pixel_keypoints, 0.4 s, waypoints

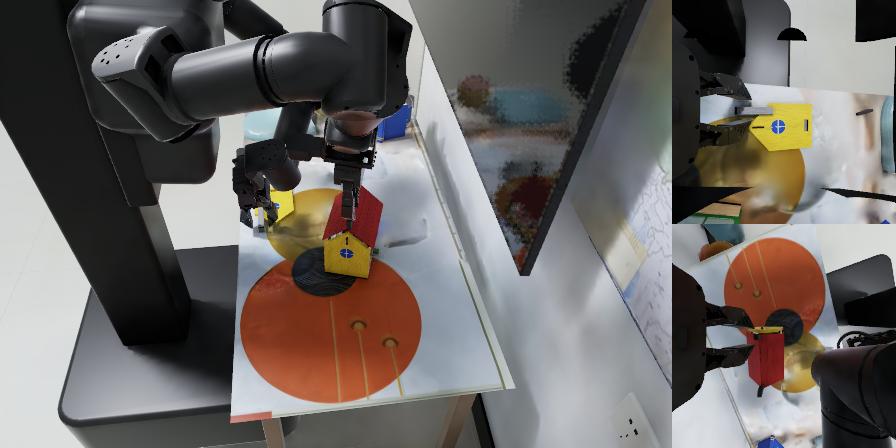R 33 -33 1158, 2 58 81, 19 -80 57, 33. L -209 -6 1419, -2 49 87, 99 -8 7, 43. Camera 1032, 0 -70 -71

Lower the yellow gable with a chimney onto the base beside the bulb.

R515426500512494498517463502 L421464504435497504416499504
